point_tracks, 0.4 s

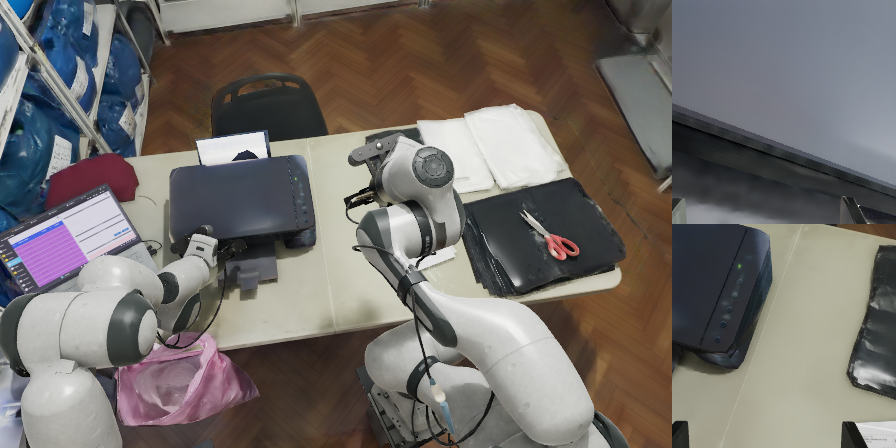R 79 -68 1047, -21 6 98, 91 -37 21, 89. L -309 81 1322, 19 -18 97, 83 -49 -26, 89. Camera 1281, 0 -50 -87
0: (386.5, 188.0, 0.929)
1: (349.1, 203.3, 1.035)
2: (390.6, 186.8, 1.058)
10: (212.4, 262.2, 1.207)
11: (245.5, 242.7, 1.308)
12: (216.9, 260.1, 1.336)

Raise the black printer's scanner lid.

10: (212.2, 257.9, 1.217)
11: (245.2, 239.2, 1.319)
12: (216.7, 256.7, 1.346)
